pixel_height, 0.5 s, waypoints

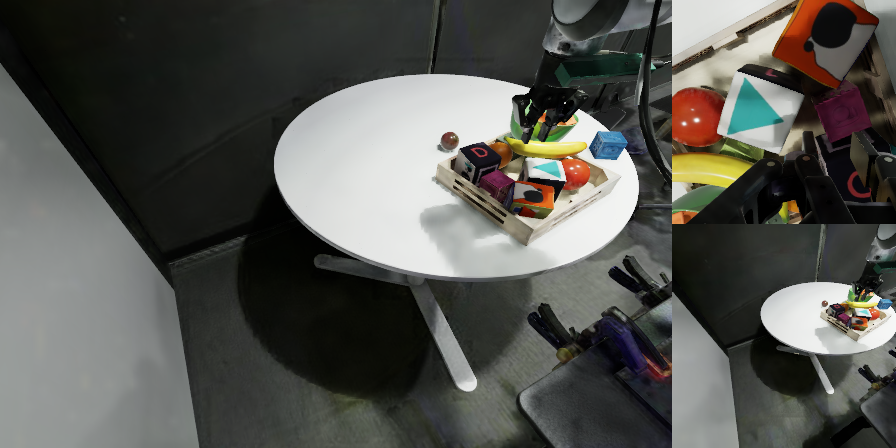R 382 395 610, -2 100 -1, -100 -2 -7, 31. Camera 571, -5 71 70, 100 8 0

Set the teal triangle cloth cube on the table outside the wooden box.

R553162106501540498557
